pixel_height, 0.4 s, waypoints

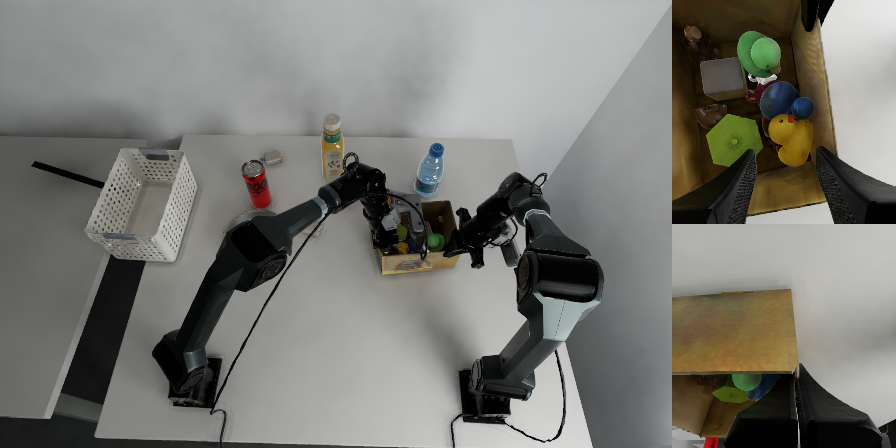R 257 847 441, -43 90 -6, 8 -3 -100, 3. L 125 845 472, 38 92 -10, -1 -10 -99, 53. Camera 939, -1 85 52, 100 1 0

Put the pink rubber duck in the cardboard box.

R450252092500500500497 L375215129505490481499
